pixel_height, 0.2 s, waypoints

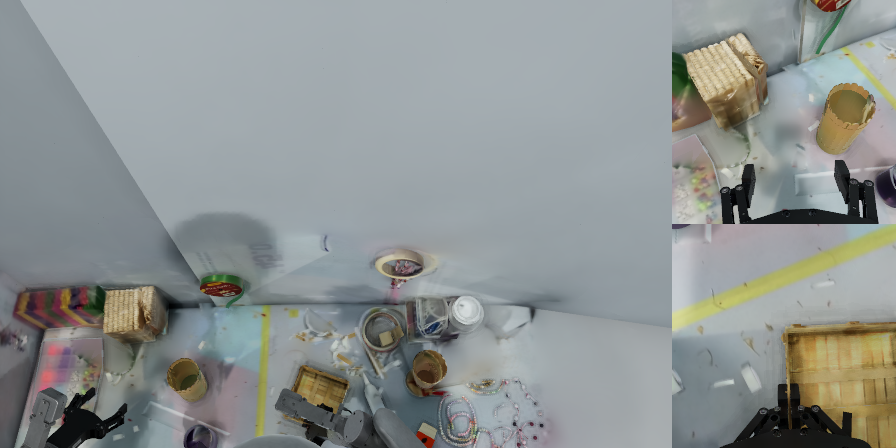R -80 1250 164, -50 85 18, 34 0 94, 2. L -471 1102 185, 33 59 74, 92 -3 -39, 71. Camera 1278, -1 89 46, 100 2 0

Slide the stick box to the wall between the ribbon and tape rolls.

R305388030501480500498
